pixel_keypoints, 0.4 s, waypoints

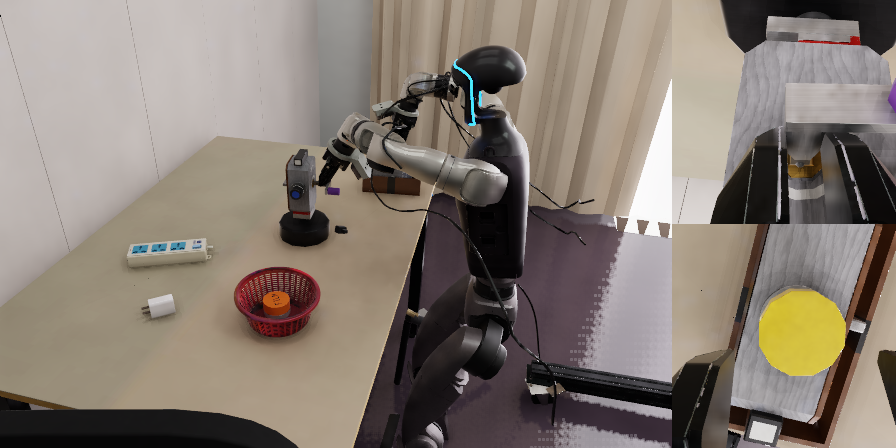R 167 -225 1581, -25 84 47, -8 -51 86, 53. L -33 -104 1358, -47 67 58, -19 56 -81, 13. Camera 756, 0 -86 -51

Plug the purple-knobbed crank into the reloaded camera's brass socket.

R573321500562389498557372502 L509381500484440503486434495
